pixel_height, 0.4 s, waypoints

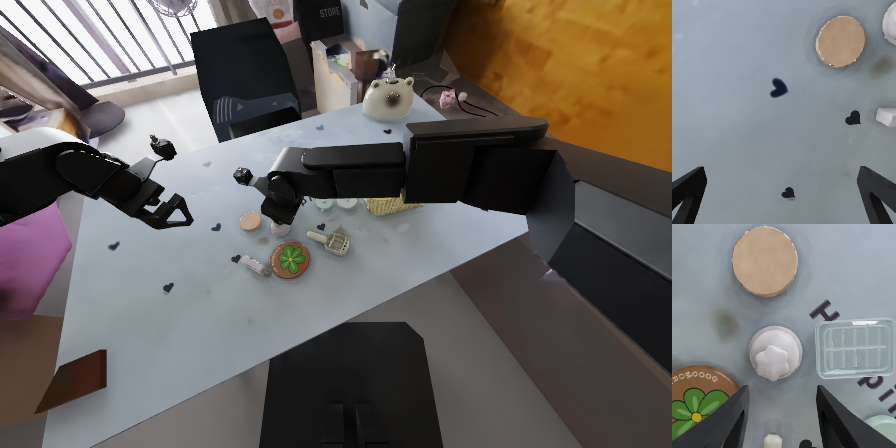R -141 435 280, -32 94 9, 29 0 96, 44. L -350 360 242, 7 99 15, 87 1 -48, 99. Base. Camera 502, -2 87 50, 100 2 0

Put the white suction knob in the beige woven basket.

R283220037500499499501 L158208147500493501499 B500500500
